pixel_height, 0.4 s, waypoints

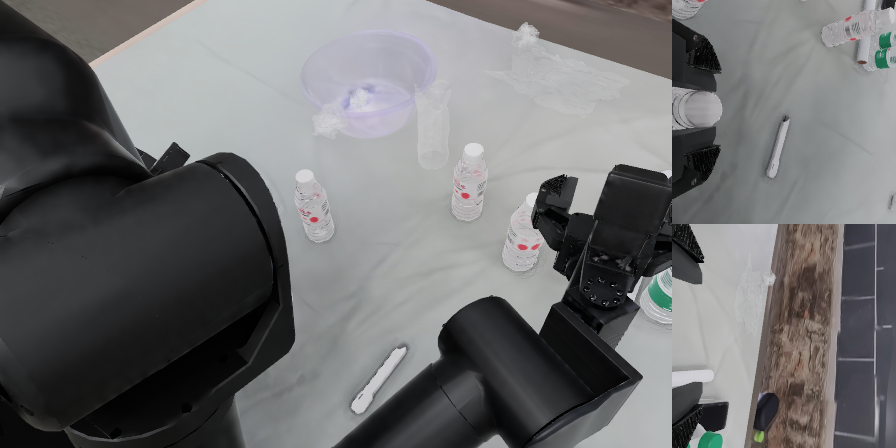R 278 487 383, 46 25 85, 88 -2 -47, 82. L -220 608 402, 69 67 -26, -35 0 -93, 32. Camera 776, -12 80 59, 99 15 0

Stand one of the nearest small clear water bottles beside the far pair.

L256250179500500501468
